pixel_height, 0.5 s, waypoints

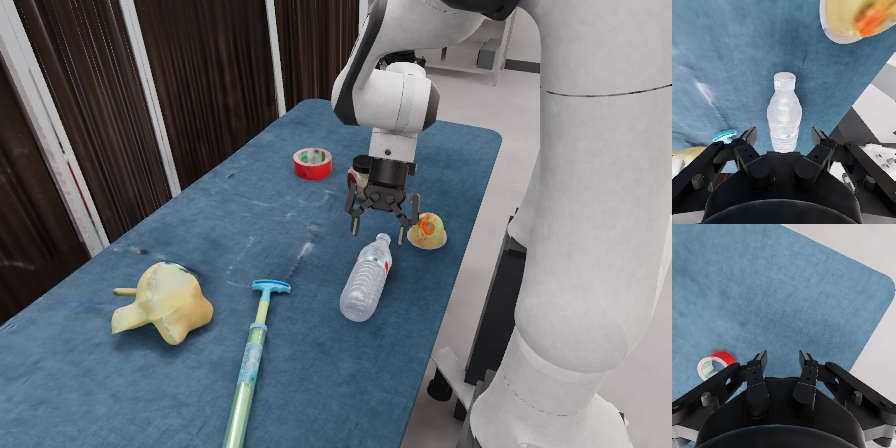R 170 466 1211, 1 100 0, 100 -1 -4, 50. L 83 573 699, -15 87 -48, 95 -1 -31, 85. Camera 662, 0 61 79, 100 0 0

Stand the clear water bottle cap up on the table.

R397090196500500500501 L373263044500500501501
